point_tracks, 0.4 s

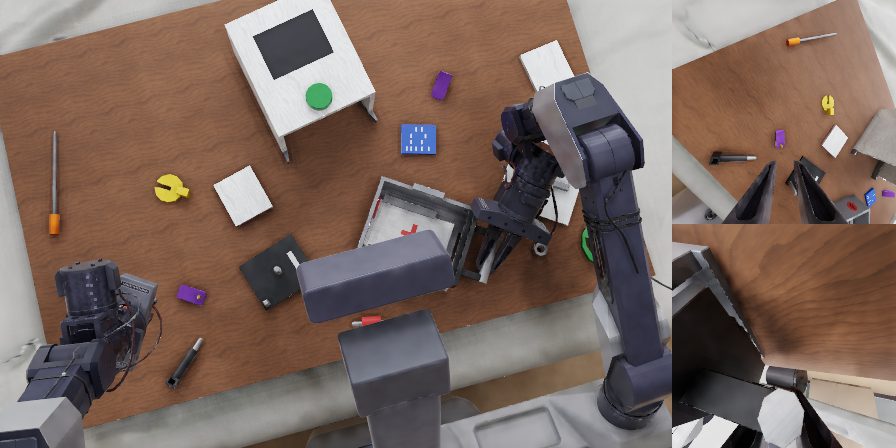R 231 60 1273, -39 85 36, 92 34 21, 15. L -259 115 1150, 11 -16 98, 29 -94 -19, 17. Camera 1342, 0 -15 -99
0: (524.9, 195.6, 1.230)
1: (477.4, 259.6, 1.269)
2: (497.6, 267.1, 1.277)
10: (115.2, 332.5, 1.032)
11: (151.1, 294.9, 1.147)
12: (144.3, 319.5, 1.154)

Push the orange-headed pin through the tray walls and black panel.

0: (520.2, 195.3, 1.230)
1: (476.4, 260.3, 1.271)
2: (488.0, 264.8, 1.275)
10: (115.2, 332.5, 1.032)
11: (151.1, 294.9, 1.146)
12: (144.5, 319.3, 1.153)
